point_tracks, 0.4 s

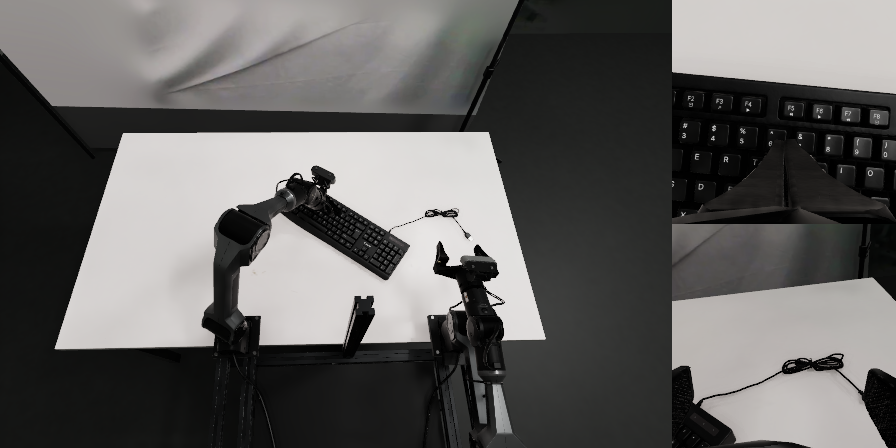R 326 66 954, -3 -73 68, 99 8 13, 100. L -42 -66 1174, 20 9 98, 87 45 -21, 0. Camera 1073, 2 -45 -89
0: (472.1, 287.6, 0.873)
1: (437.5, 247.4, 0.946)
2: (480.1, 250.5, 0.962)
10: (313.7, 197.9, 1.057)
11: (325.7, 205.1, 1.172)
12: (320.5, 202.4, 1.176)

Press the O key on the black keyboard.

10: (326.9, 207.6, 1.042)
11: (338.8, 215.3, 1.155)
12: (333.8, 211.9, 1.160)
